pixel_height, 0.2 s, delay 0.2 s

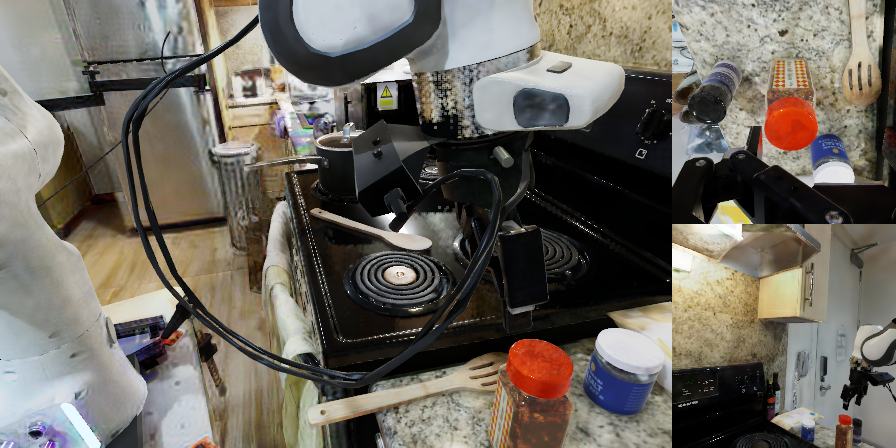R 139 240 309, 20 98 -1, 1 1 100, 88. Camera 394, -3 45 89, 100 6 0

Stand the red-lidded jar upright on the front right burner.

R519307156502503499501
